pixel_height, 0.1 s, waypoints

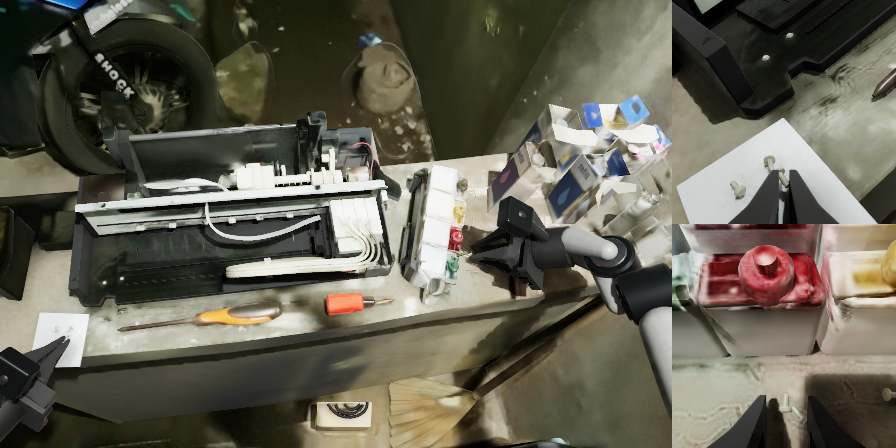R 267 691 318, -72 66 20, 26 0 97, 17. L -322 696 166, 35 39 85, 83 30 -47, 4. Camera 713, 6 88 46, 100 -7 0

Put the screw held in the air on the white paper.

R478254021502500501501 L059347017500501501496
